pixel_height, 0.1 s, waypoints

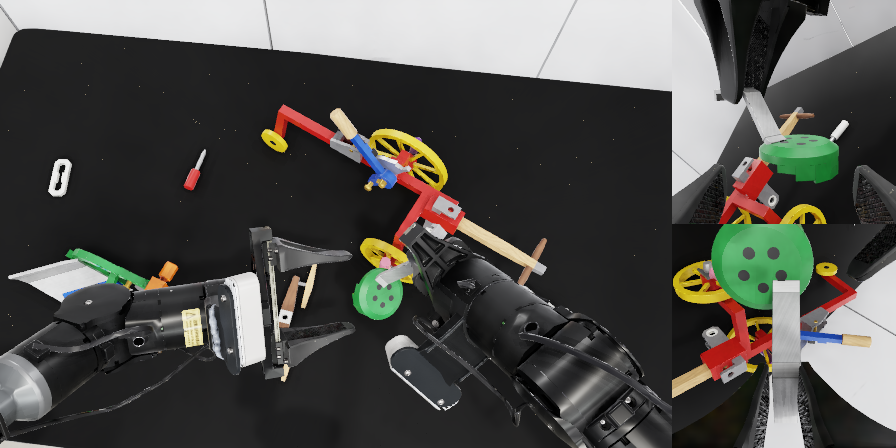R 84 563 183, -31 73 60, -65 -63 42, 14. L 2 596 159, 96 18 19, 7 53 -85, 67. Camera 800, 0 93 36, 100 0 0

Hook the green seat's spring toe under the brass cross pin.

R424253245505498499486 L337296204499499499501
